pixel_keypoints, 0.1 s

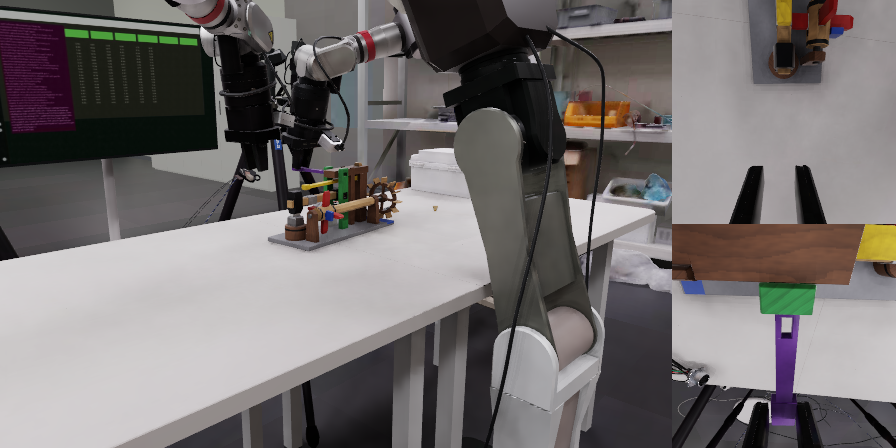R -88 -149 1303, -17 91 37, -63 19 -75, 19. L -159 -118 1055, 9 94 33, 76 15 -63, 22. Camera 316, 0 -97 -24

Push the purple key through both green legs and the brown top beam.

R472337499470408495462411502 L412320500426413502414410498
